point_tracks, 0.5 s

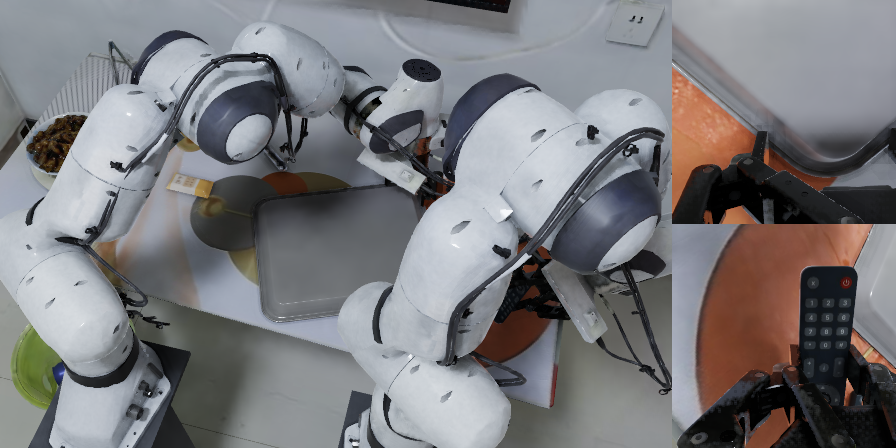R 316 130 1201, -59 34 73, -55 -83 -6, 37. L 149 -65 1426, 0 58 81, -80 -49 35, 88. Camera 1136, 0 -57 -82
0: (568.6, 277.3, 1.113)
1: (520.5, 309.5, 1.202)
2: (503.4, 283.0, 1.199)
10: (411.3, 156.0, 1.328)
11: (385.3, 181.6, 1.445)
12: (427.5, 205.6, 1.407)

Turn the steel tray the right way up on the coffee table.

0: (568.6, 277.3, 1.113)
1: (514.9, 300.8, 1.201)
2: (509.0, 291.6, 1.200)
10: (405.0, 170.7, 1.303)
11: (380.0, 194.1, 1.421)
12: (420.8, 221.2, 1.381)
